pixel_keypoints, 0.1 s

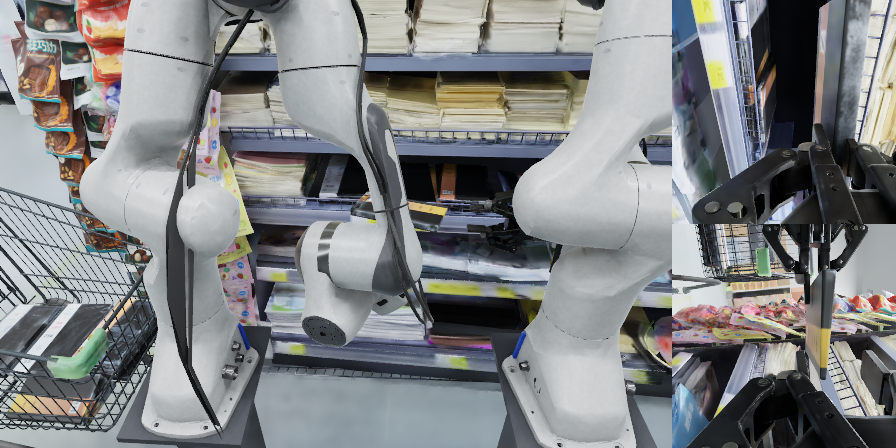R 277 -11 947, -99 -7 14, -1 -85 -52, 44. L 119 -9 946, 40 -48 78, -1 -85 -52, 13. Camera 700, -5 -81 -59

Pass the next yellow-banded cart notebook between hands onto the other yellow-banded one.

R681498501618514503621469500 L539540500559487504559500496
